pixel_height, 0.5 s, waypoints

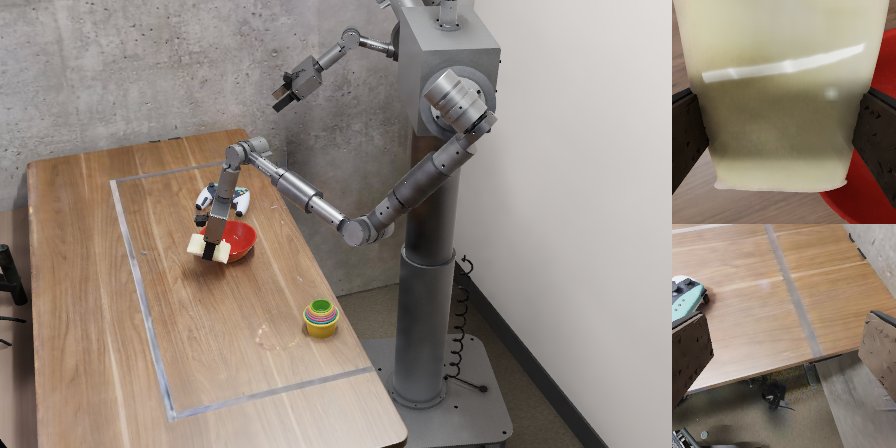R -182 1034 2192, -76 64 -4, -7 -2 100, 78. L -326 1171 1609, -29 95 7, 4 -6 100, 64. Base. Camera 1267, 0 56 83, 100 0 0

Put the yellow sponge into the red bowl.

R278101233500500500500 L226220110495543511496 B500500499
